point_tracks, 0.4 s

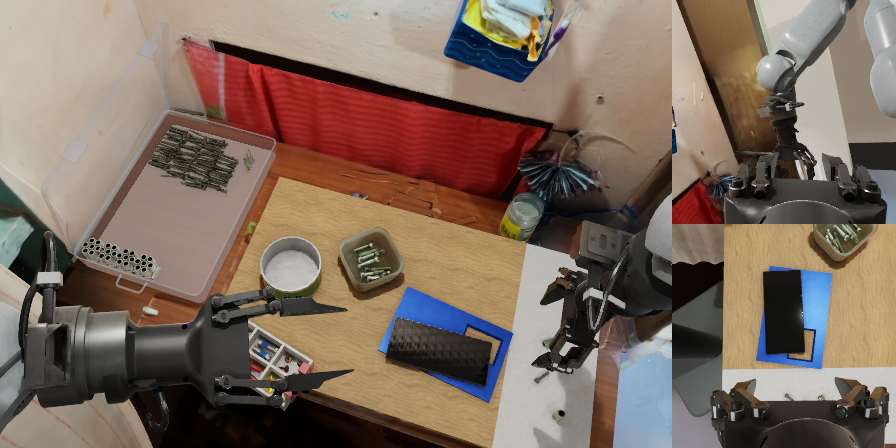R 271 145 740, -16 45 88, 30 -82 48, 89. L 2 103 490, 97 -3 24, 9 96 -26, 53. Camera 896, 0 -51 -86
0: (590.8, 303.8, 0.635)
1: (534.6, 372.3, 0.714)
2: (544.7, 296.7, 0.766)
10: (197.8, 352.1, 0.461)
11: (341.8, 383.4, 0.481)
12: (334.0, 299.6, 0.500)

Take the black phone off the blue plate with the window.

0: (590.9, 303.5, 0.635)
1: (534.8, 372.1, 0.714)
2: (544.8, 296.6, 0.766)
10: (197.0, 341.1, 0.529)
11: (327.2, 353.1, 0.512)
12: (315.5, 285.0, 0.556)
